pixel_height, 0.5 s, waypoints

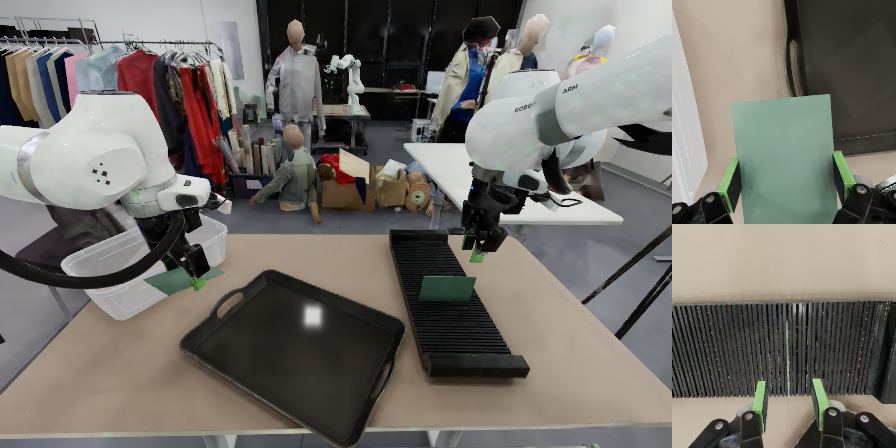R 299 363 530, 0 100 1, 3 1 -100, 40. L -289 396 464, 5 100 7, 85 -1 -52, 80. Camera 533, 1 49 87, 100 -2 0

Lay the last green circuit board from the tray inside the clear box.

R473252168500500500499 L146243137505504498460
